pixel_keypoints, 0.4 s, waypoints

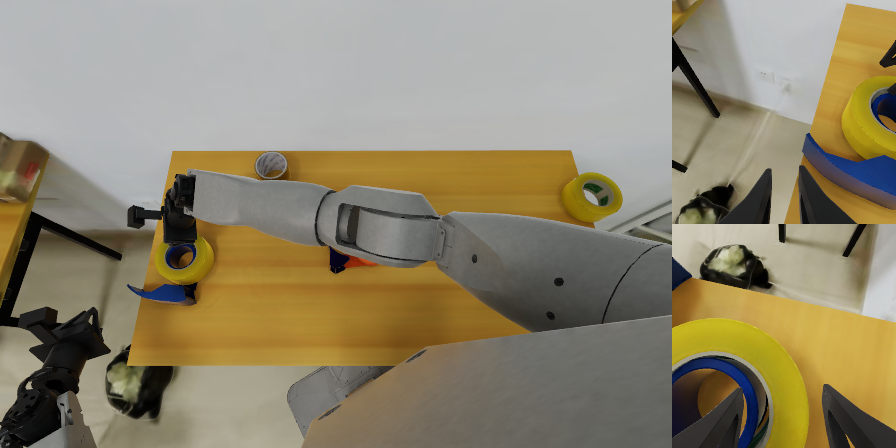R -407 28 830, -54 45 71, -24 -89 39, 49. L -501 184 672, -25 -52 82, 95 -29 11, 17. Base. Head -29 68. Camera 852, 0 -37 -93

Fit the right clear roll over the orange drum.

R346481486336537485335496489 L230712500266630501243641500 B500500500
